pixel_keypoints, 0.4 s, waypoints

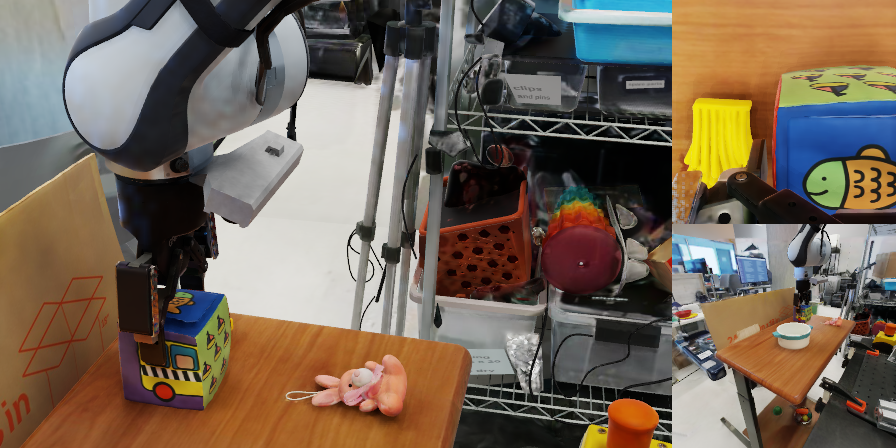R -145 100 840, 0 90 43, -24 42 -88, 88. Camera 502, 0 -90 -43

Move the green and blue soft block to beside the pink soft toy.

R331483497356635478327694520
